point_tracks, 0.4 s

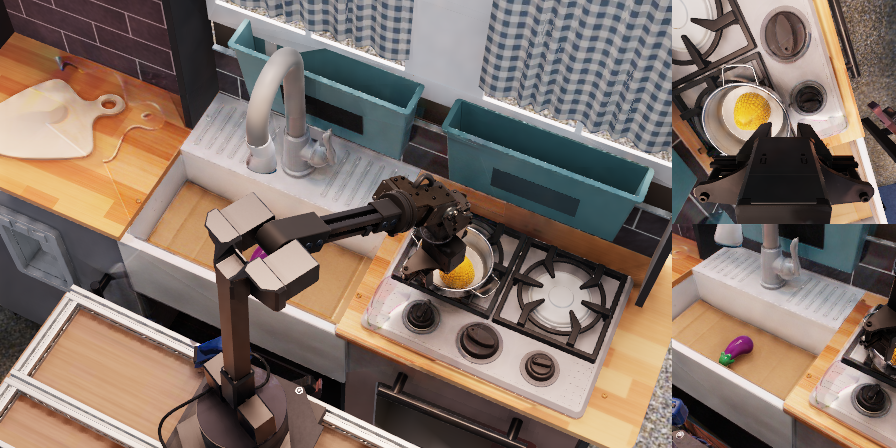R 117 49 1297, 3 48 88, -75 59 -29, 23. Camera 1205, 0 -54 -84
0: (437.6, 216.5, 1.192)
1: (445.4, 253.8, 1.304)
2: (419.7, 275.1, 1.291)

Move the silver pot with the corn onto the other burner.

0: (430.2, 224.8, 1.222)
1: (440.6, 264.1, 1.331)
2: (413.1, 281.7, 1.321)
